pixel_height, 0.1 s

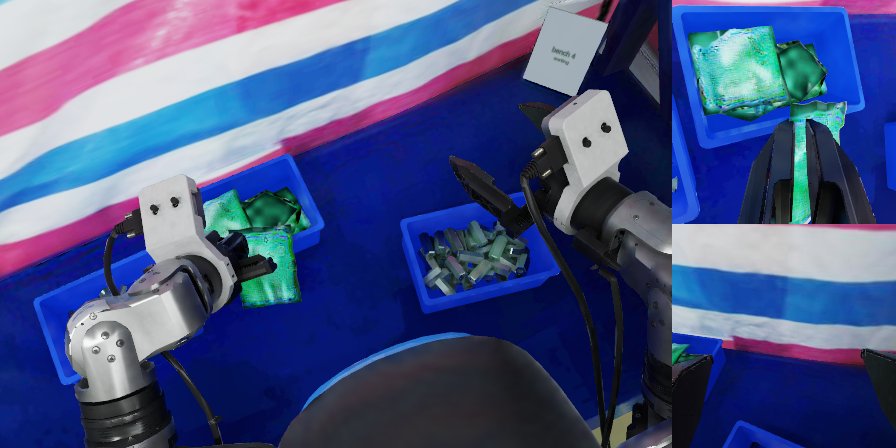R 138 558 317, -61 29 73, 77 4 63, 82. L -97 668 261, 21 75 63, 91 -39 16, 6. Camera 768, 0 92 39, 100 0 0

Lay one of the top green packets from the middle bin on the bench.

R495138210 L239311103507523494494
